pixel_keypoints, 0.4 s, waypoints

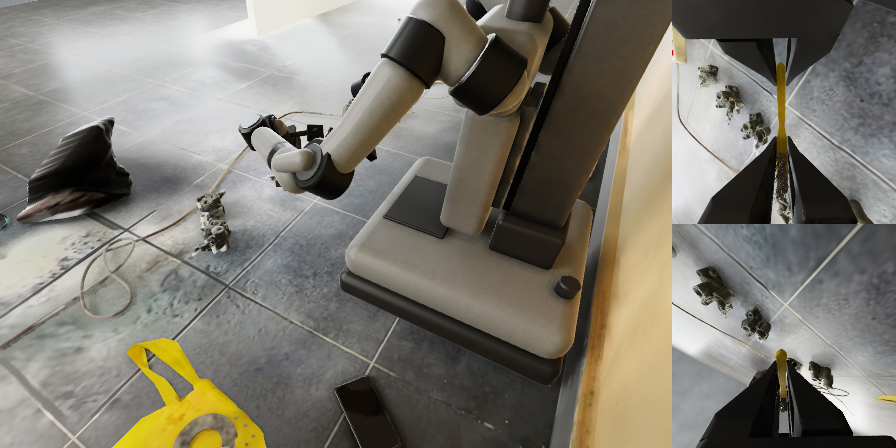R -25 -174 1086, -45 44 78, 9 89 -45, 11. L -105 -176 1066, 33 40 85, 8 89 -45, 12. Camera 782, -1 -74 -67

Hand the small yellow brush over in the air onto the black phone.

R511371500491405498492413502 L443370501463412504463403499
